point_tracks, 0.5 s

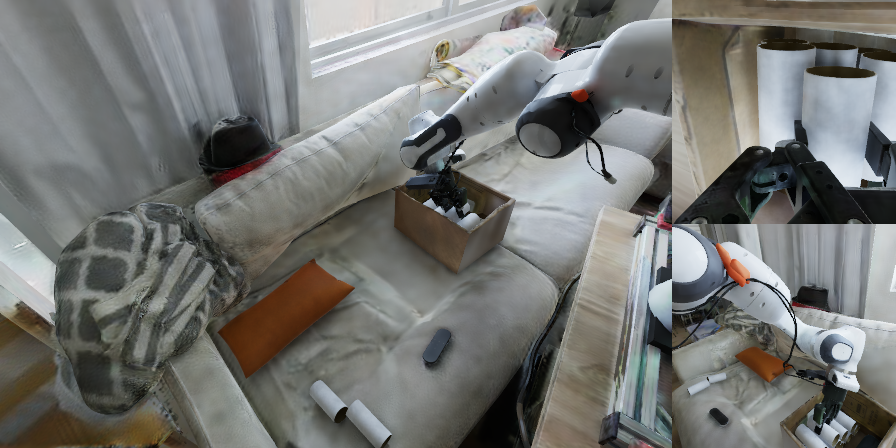R 395 -34 1087, 43 85 31, -50 -7 86, 43. Camera 1071, -6 -71 -70
0: (442.9, 181.9, 1.050)
1: (462.5, 214.3, 1.060)
2: (446.9, 213.5, 1.114)

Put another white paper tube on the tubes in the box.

0: (443.4, 182.4, 1.052)
1: (456.6, 215.5, 1.077)
2: (450.6, 215.2, 1.098)
